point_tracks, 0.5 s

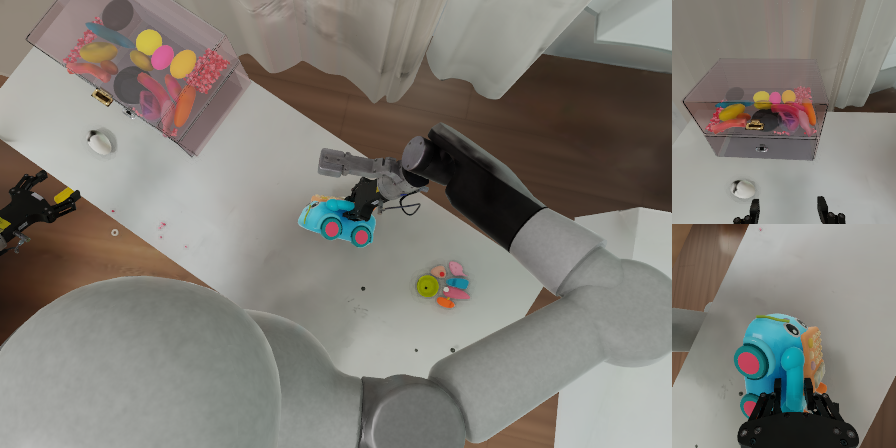R 30 -36 963, -50 25 83, 13 -92 36, 27. L -531 -70 879, 41 -64 65, 86 50 -5, 69. Camera 1123, 0 -11 -99
0: (384.3, 188.6, 0.863)
1: (349.0, 217.0, 0.954)
2: (351.7, 196.4, 0.971)
10: (1.2, 228.2, 0.802)
11: (76.4, 199.2, 0.877)
12: (37.3, 175.8, 0.882)

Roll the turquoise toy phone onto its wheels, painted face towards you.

0: (391.4, 206.4, 0.857)
1: (352.9, 219.2, 0.954)
2: (352.1, 209.6, 0.955)
